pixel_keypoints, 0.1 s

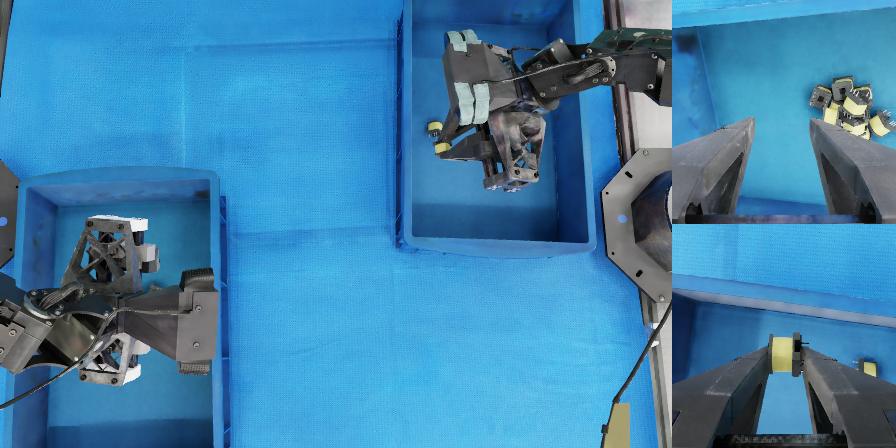R 126 -89 706, -56 29 78, -12 -96 26, 15. L -196 64 645, 13 -7 99, -7 99 8, 30. Camera 802, 4 -21 -98

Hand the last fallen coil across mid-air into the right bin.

R678341553612408565611385558 L242628528294650520293574530
